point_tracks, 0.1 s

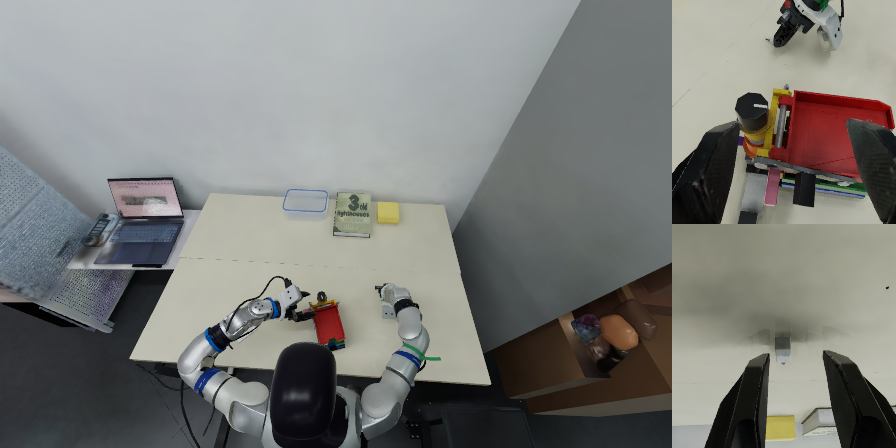R 190 253 1063, 3 13 99, -100 -4 4, 27. L -79 249 863, 81 4 58, 38 72 -58, 59. Camera 1021, -2 -62 -79
0: (390.7, 293.8, 0.944)
1: (391.8, 290.5, 1.062)
2: (379.4, 289.9, 1.064)
10: (274.2, 309.7, 0.793)
11: (314.9, 315.7, 0.841)
12: (306.4, 293.1, 0.886)

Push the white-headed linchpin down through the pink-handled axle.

0: (391.5, 293.4, 0.950)
1: (393.0, 290.1, 1.068)
2: (380.9, 289.7, 1.070)
10: (274.2, 309.7, 0.793)
11: (314.9, 315.9, 0.840)
12: (306.4, 293.0, 0.887)
